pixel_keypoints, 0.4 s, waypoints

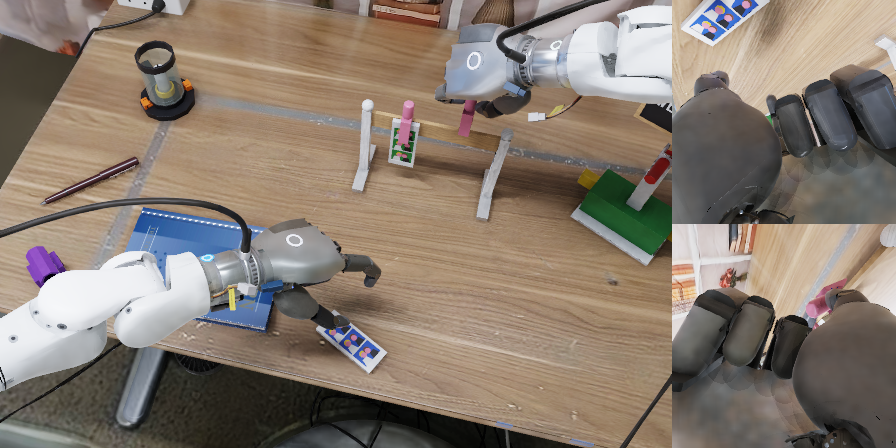R 182 -163 901, 19 4 98, 86 48 -18, 14, tips -40 -153 232, -38 -173 231, -11 -138 135, 9 -142 131, 21 -151 119. L 18 100 878, 39 53 75, 53 -80 29, 51, tips -59 141 231, -57 201 230, -18 148 133, 0 151 127, 13 162 117. Camera 903, 0 -52 -86

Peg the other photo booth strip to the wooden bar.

R634289500626316499640327501m500500500 L500575505540619507505683499t500500500i500500500m500500500l500500500
